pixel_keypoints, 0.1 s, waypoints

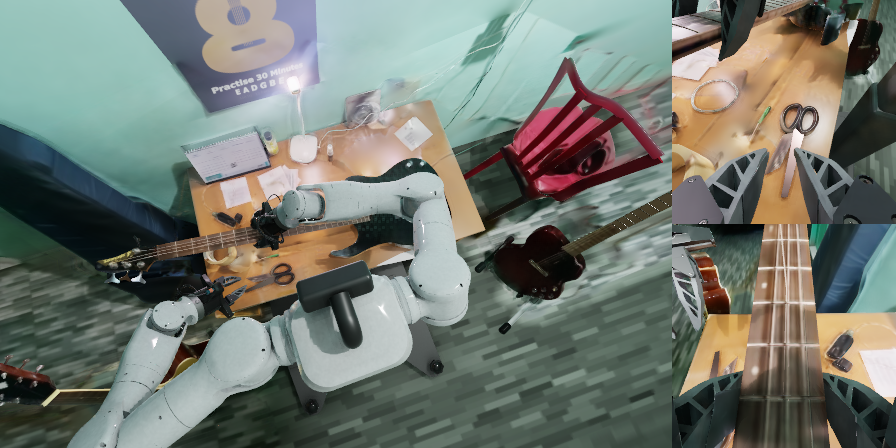R -253 36 1113, -68 34 65, -24 -94 25, 53. L -299 188 1104, 56 -26 79, 62 76 -19, 23. Camera 1245, -1 -24 -97

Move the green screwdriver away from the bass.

R439502524420528527418514517 L373613500410599499400579501
